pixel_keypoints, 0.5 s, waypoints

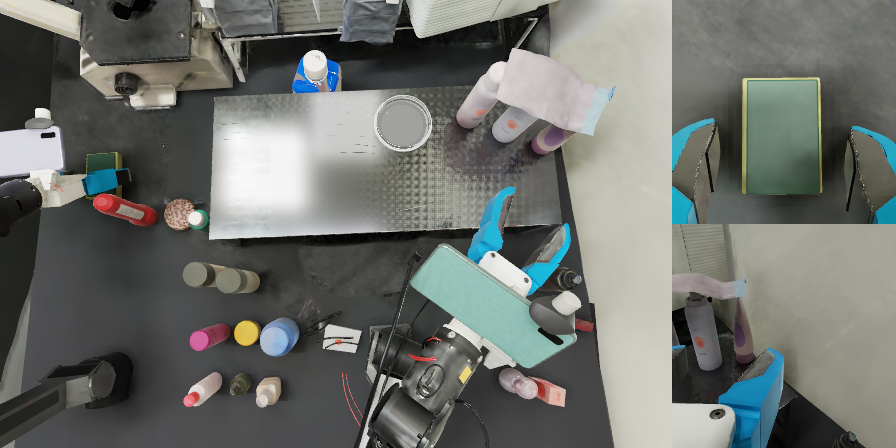R 268 -14 563, 60 -71 36, 78 61 -10, 74. L -489 -101 860, -3 -32 95, 100 -6 0, 99. Camera 855, -1 -15 -99

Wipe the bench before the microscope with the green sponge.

R654584501665453502724517502 L233448504290426504244431504
